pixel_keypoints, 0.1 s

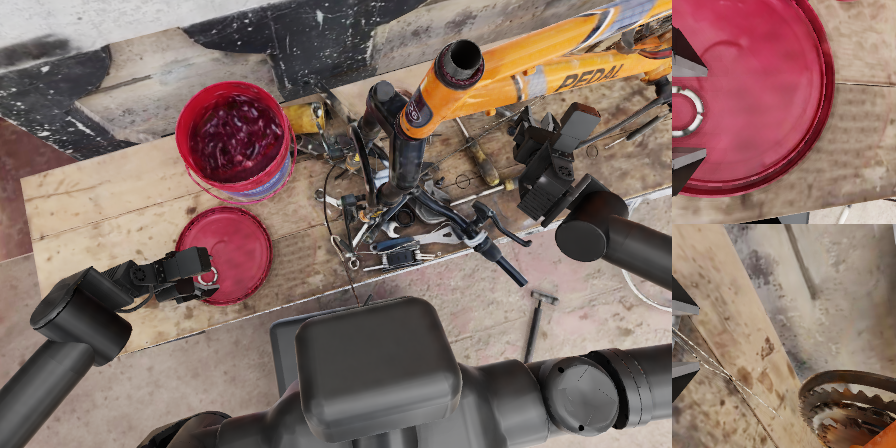R 397 -211 897, 20 -74 64, 95 30 4, 36. L -263 103 932, 44 2 90, 29 94 -16, 54. Camera 969, 0 -17 -99

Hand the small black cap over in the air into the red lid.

R684401547675344549697359545 L328582500378602499369547501
